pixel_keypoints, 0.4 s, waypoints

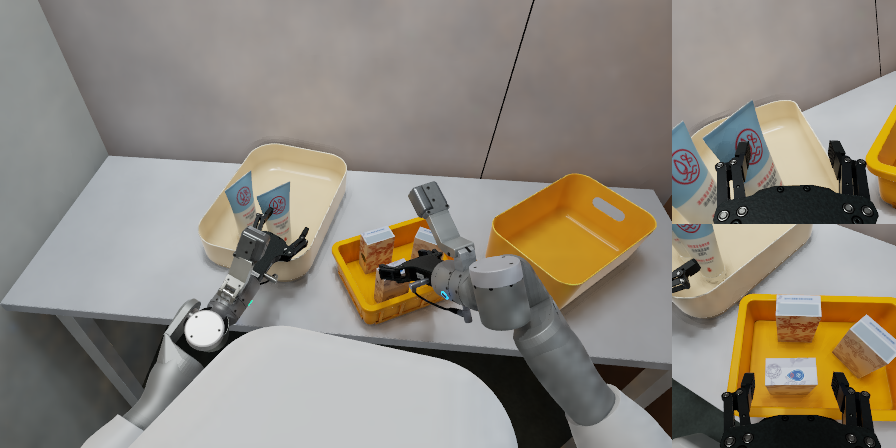R 120 67 795, -31 -7 95, 91 -30 28, 72. L -96 -2 874, 44 -70 55, 87 49 -7, 72. Camera 769, 0 -69 -72

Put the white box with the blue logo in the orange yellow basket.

R589595586536588575578565573
